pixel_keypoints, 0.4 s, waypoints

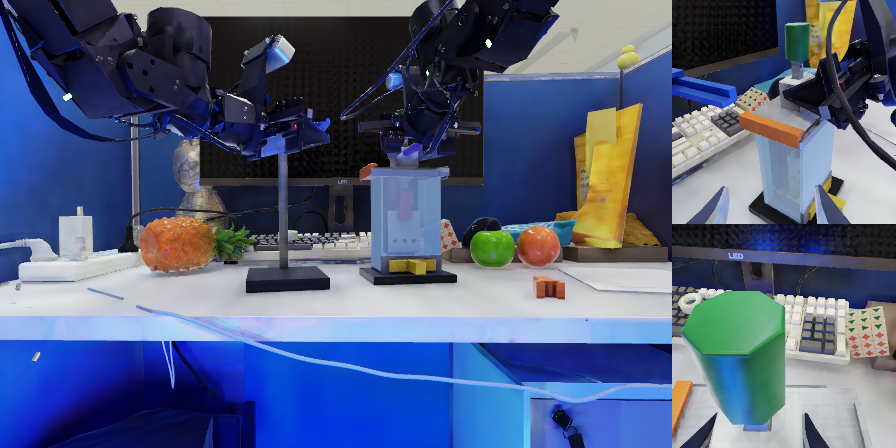R 106 -106 603, -13 33 94, 99 -1 14, 38. L -33 -110 513, 73 4 68, 68 1 -74, 41. Camera 99, -1 -100 -2

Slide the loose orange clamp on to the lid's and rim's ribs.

R597327500545398497590398502 L391344499492370496460381502
